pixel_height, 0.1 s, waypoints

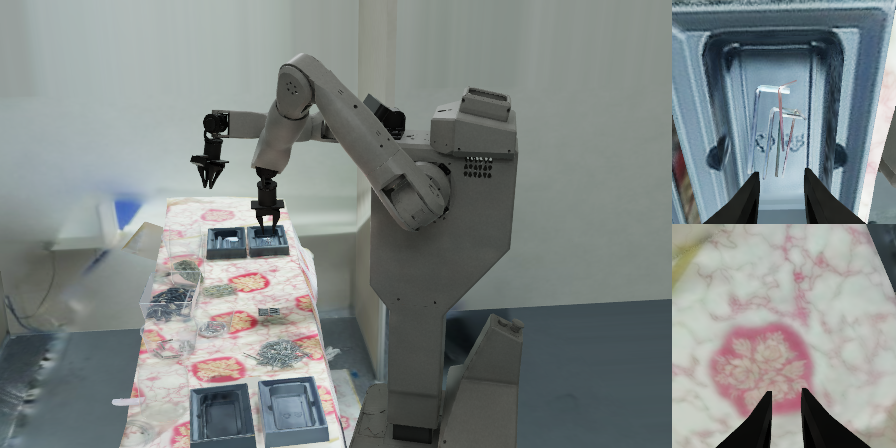R -433 739 2411, -15 97 -16, -93 -9 36, 18. L -211 814 2174, -1 100 5, 99 0 14, 27. Base. Head 22 56. Camera 866, 0 34 94, 100 0 0

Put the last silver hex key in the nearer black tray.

R208185127500501501501 L268223076500500498502 B500500500 E500501
